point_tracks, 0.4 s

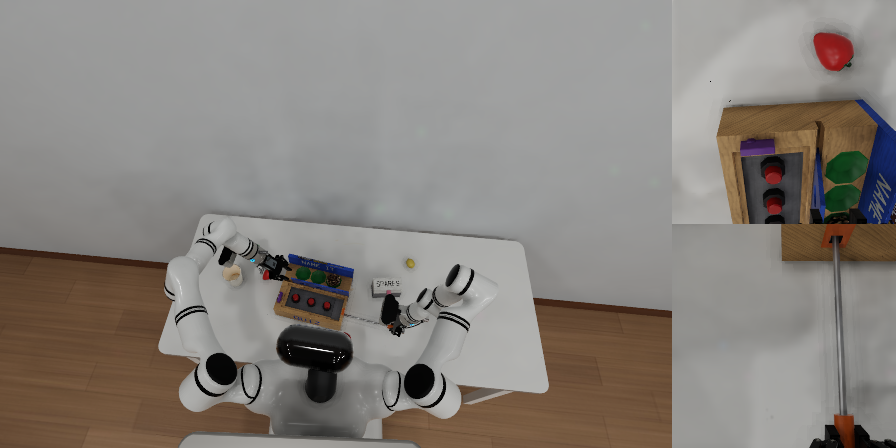R 207 375 1352, -21 46 86, 25 -83 50, 15. L -176 174 1318, 50 46 73, 25 -89 39, 27. Camera 1396, 1 -51 -86
0: (405.3, 319.2, 1.248)
1: (392.2, 331.7, 1.343)
2: (393.8, 322.4, 1.360)
10: (264.5, 260.0, 1.230)
11: (288.3, 267.0, 1.327)
12: (284.3, 279.5, 1.309)

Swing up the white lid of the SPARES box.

0: (405.2, 318.8, 1.248)
1: (391.9, 332.7, 1.341)
2: (394.1, 320.5, 1.363)
10: (264.5, 260.2, 1.230)
11: (288.3, 267.0, 1.327)
12: (284.3, 279.8, 1.309)
